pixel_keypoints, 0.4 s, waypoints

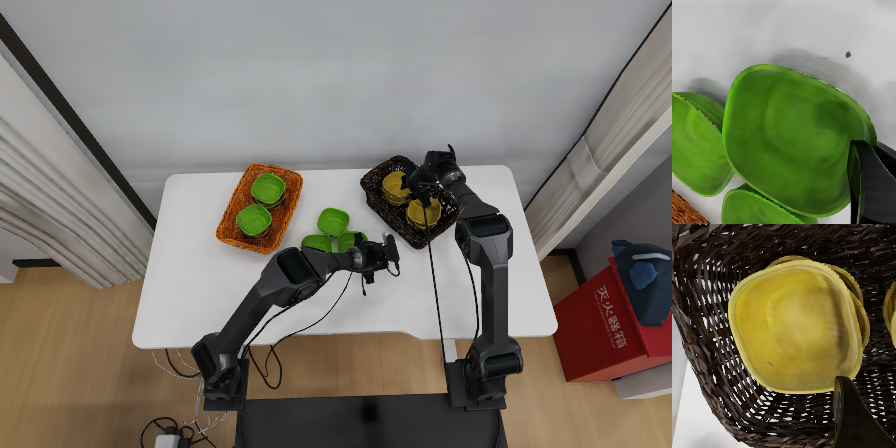R 214 -95 1232, -20 26 94, 40 90 -17, 27. L 69 102 1215, -12 11 99, 26 96 -7, 3. Camera 1152, -1 -50 -87

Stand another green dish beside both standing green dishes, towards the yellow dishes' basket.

R587431500569444499573461500 L529545475522556477519538477
